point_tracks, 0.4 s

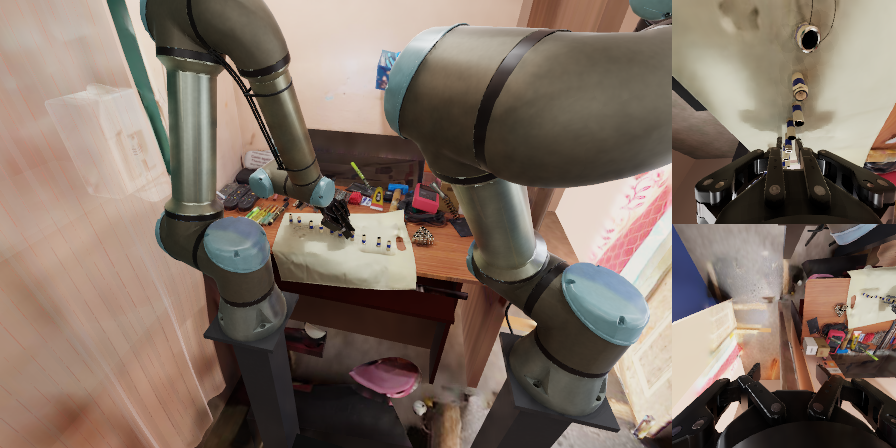R 563 -250 667, 11 49 87, -97 -15 21, 88. L 40 22 977, 60 77 22, 38 -52 77, 23. Camera 600, -1 -83 -56
0: (648.9, 48.4, 0.563)
1: (636.8, 105.7, 0.655)
2: (577.6, 101.9, 0.678)
10: (325.0, 200.6, 0.950)
11: (351.5, 227.6, 0.994)
12: (346.6, 235.2, 0.961)

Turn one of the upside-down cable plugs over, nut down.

10: (327.2, 199.6, 0.945)
11: (350.7, 229.6, 0.984)
12: (348.4, 233.1, 0.968)
